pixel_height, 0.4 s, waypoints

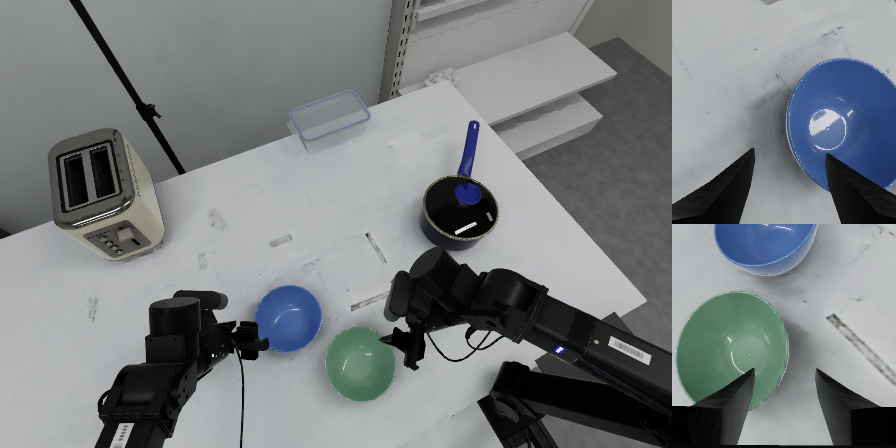R 98 669 143, -55 83 -4, 31 25 92, 49. L -165 667 143, 27 83 49, 96 -25 -12, 48. Camera 763, 0 88 47, 100 0 0

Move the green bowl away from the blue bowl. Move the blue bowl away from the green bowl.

R373333058500499500499 L257319058500501500499
